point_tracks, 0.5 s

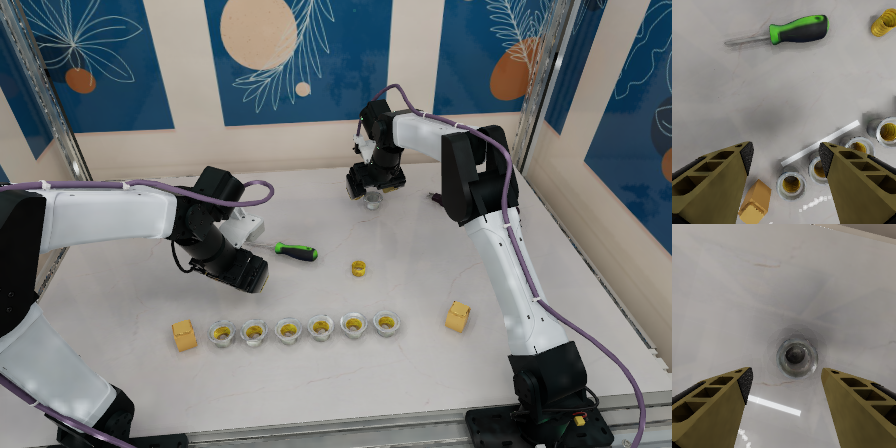R 82 -74 1066, -15 46 88, 93 -23 28, 67. L -175 96 813, 17 46 87, 91 27 -32, 68. Camera 676, 0 -77 -64
0: (383.4, 162.9, 0.961)
1: (353.8, 196.2, 1.054)
2: (387.7, 188.5, 1.078)
10: (210.4, 249.7, 0.709)
11: (259.0, 285.3, 0.799)
12: (217.8, 270.2, 0.827)

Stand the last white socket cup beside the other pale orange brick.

0: (384.5, 159.5, 0.973)
1: (355.1, 191.6, 1.068)
2: (389.1, 184.0, 1.091)
10: (210.5, 249.8, 0.709)
11: (259.1, 285.4, 0.799)
12: (217.8, 270.2, 0.827)
